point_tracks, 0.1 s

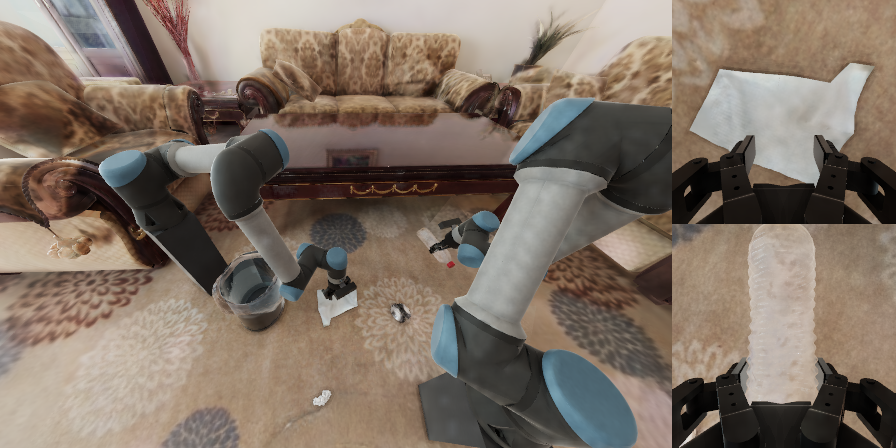R 477 119 921, -12 45 88, 95 -20 24, 56. L 1 323 908, -1 71 70, -86 35 -38, 52. Camera 957, 1 -71 -70
0: (454.6, 239.7, 0.815)
1: (431.0, 251.3, 0.912)
2: (444.4, 247.5, 0.930)
10: (336.7, 280.8, 0.824)
11: (329.5, 297.9, 0.895)
12: (342.8, 290.3, 0.922)

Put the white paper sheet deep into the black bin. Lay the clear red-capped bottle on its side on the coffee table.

0: (454.6, 239.7, 0.815)
1: (434.5, 250.3, 0.917)
2: (441.0, 248.5, 0.925)
10: (336.5, 285.8, 0.860)
11: (329.7, 302.0, 0.931)
12: (342.4, 294.4, 0.958)
